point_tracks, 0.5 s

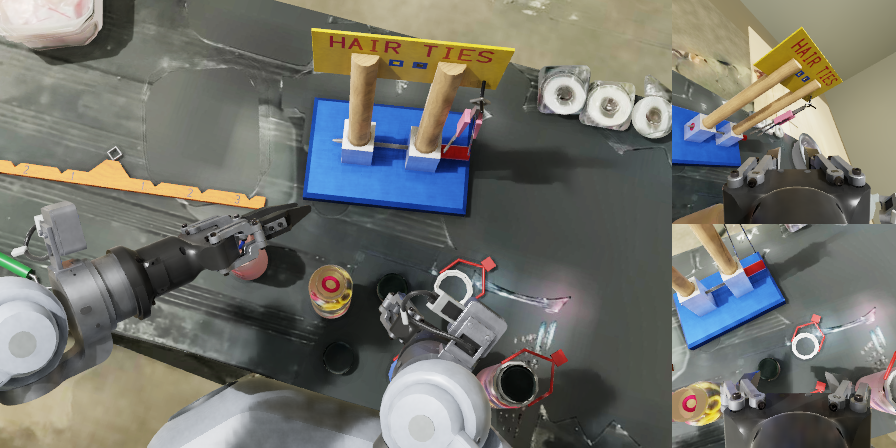R 116 112 998, 12 -18 98, 84 55 0, 81. L -43 -14 839, 82 -37 43, 50 10 -86, 29. Camera 1134, 0 -22 -98
0: (430.9, 348.0, 0.880)
1: (396.4, 292.9, 0.997)
2: (465.9, 338.3, 0.998)
10: (188.9, 255.6, 0.787)
11: (305.7, 212.9, 0.818)
12: (283.7, 208.5, 0.860)

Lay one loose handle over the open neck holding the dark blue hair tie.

0: (423.2, 360.3, 0.906)
1: (391.0, 317.4, 1.029)
2: (451.8, 372.1, 1.022)
10: (189.1, 255.7, 0.787)
11: (306.0, 212.7, 0.817)
12: (283.5, 208.3, 0.860)
